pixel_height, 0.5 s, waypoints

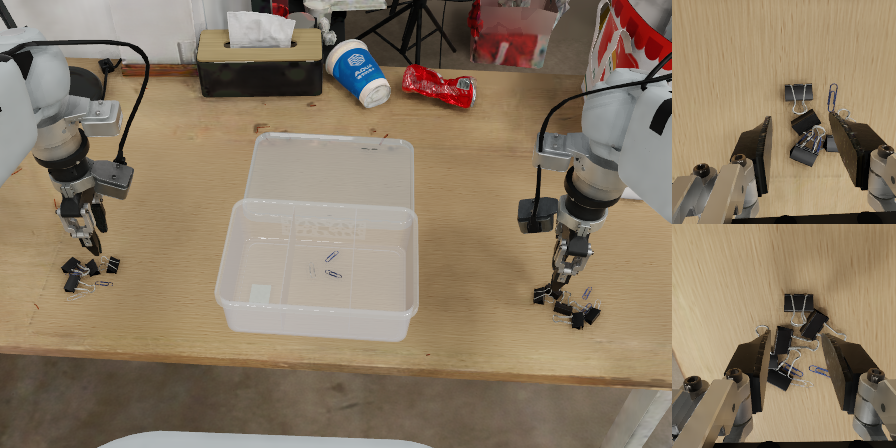R 323 802 606, 0 100 0, 22 0 98, 36. L -335 801 664, 2 100 1, 2 1 -100, 38. Camera 865, 1 75 66, 100 -1 0

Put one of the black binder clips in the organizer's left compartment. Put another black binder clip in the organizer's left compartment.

R557275065500500500501 L095240065499505502501
